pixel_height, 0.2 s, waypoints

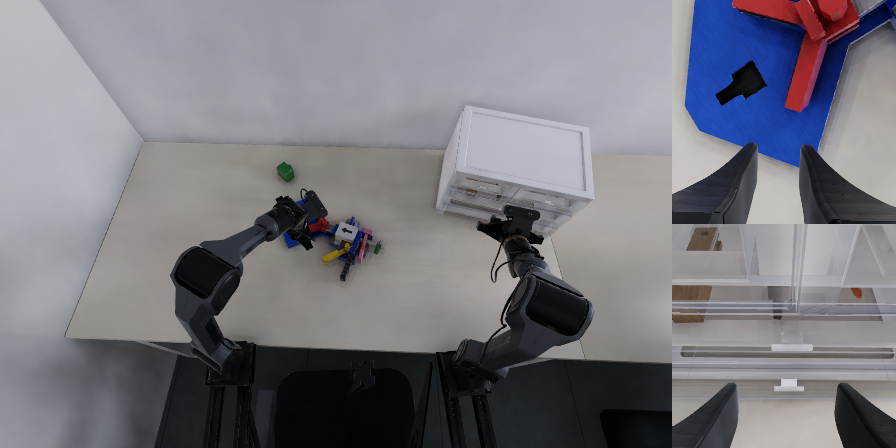R 462 865 453, 21 58 79, 96 1 -26, 53. L -125 897 453, -6 94 32, 53 31 -79, 22. Camera 992, -1 89 46, 100 1 0

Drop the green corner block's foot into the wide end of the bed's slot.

R504221127501500500501 L297224091494462477499
